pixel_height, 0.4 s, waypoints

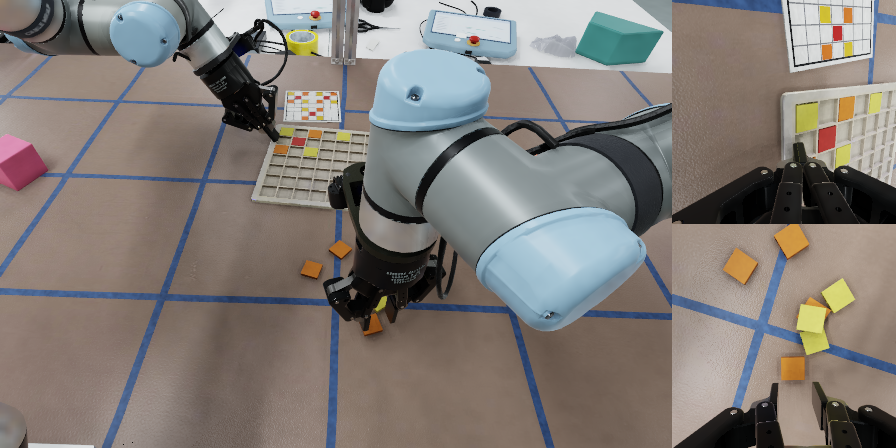R 67 452 253, 0 100 0, 96 0 29, 33. L -105 479 659, 54 84 -5, 83 -55 -9, 0. Camera 500, 3 75 67, 100 -3 0

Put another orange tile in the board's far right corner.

R372321017500500500501 L273136017499500500501
